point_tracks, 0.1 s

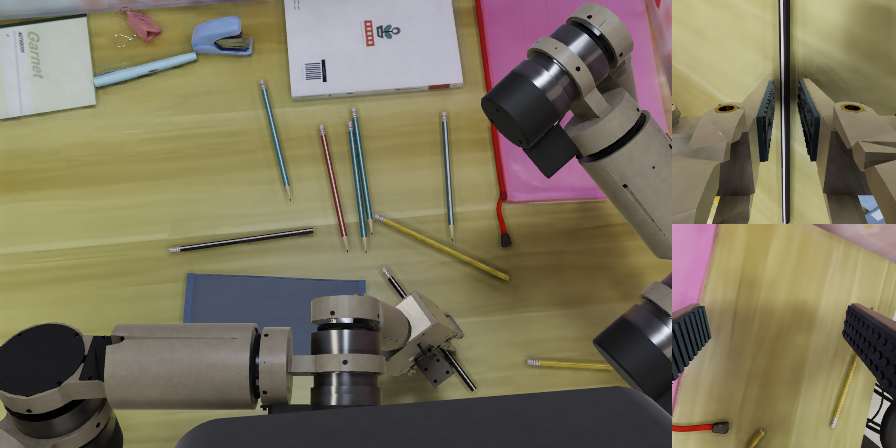R 350 -14 852, 42 46 78, 29 75 -59, 76. L 125 150 881, 38 25 89, -77 62 15, 15. Camera 901, 0 -34 -94
0: (624.4, 157.4, 0.758)
1: (614.6, 182.6, 0.881)
2: (658.5, 243.2, 0.824)
10: (411.3, 337.5, 0.774)
11: (428.2, 357.1, 0.884)
12: (451.1, 339.9, 0.878)

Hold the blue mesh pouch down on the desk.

10: (411.4, 337.7, 0.774)
11: (426.2, 358.8, 0.884)
12: (453.0, 338.7, 0.878)
